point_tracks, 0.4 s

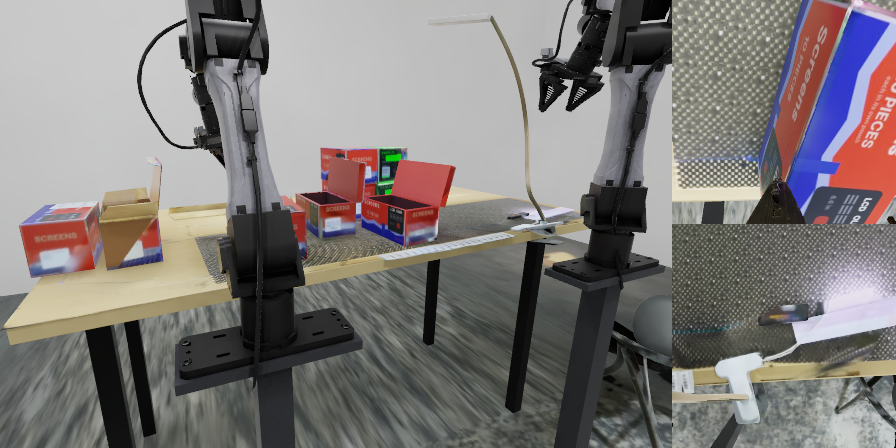R 548 -291 900, -16 75 64, 93 -11 36, 94. L -209 -97 743, 18 94 29, 81 -31 50, 0. Camera 254, 0 -97 -26
0: (586.6, 55.7, 0.823)
1: (540.6, 106.2, 0.880)
2: (573.3, 106.7, 0.921)
10: (217.6, 116.2, 0.708)
11: (238.5, 175.2, 0.748)
12: (229.2, 177.6, 0.739)

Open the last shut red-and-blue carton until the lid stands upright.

0: (586.6, 55.6, 0.823)
1: (540.6, 106.1, 0.880)
2: (573.3, 106.7, 0.920)
10: (221.3, 154.6, 0.724)
11: (241.5, 210.3, 0.765)
12: (232.5, 213.1, 0.755)
